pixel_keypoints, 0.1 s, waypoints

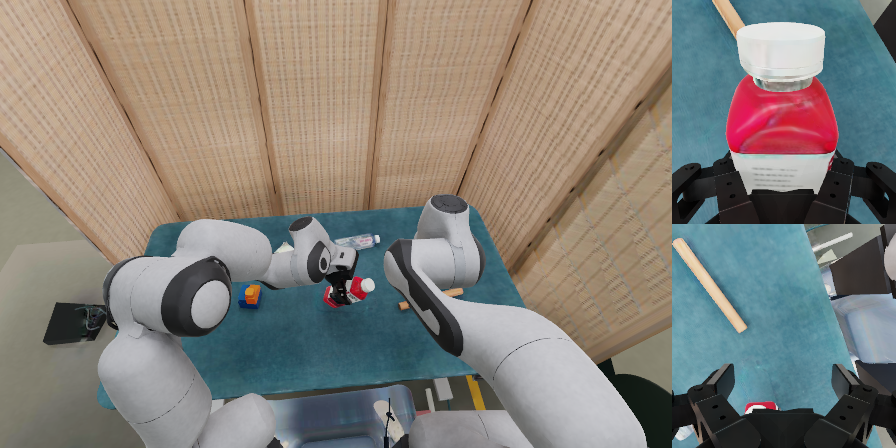R 211 177 881, -1 66 75, -31 71 -63, 85. L 45 222 1077, 42 68 59, -26 72 -64, 57. Camera 1083, 1 -65 -76

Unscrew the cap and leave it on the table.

R560535532564557521543594537 L490568527516606509519591485
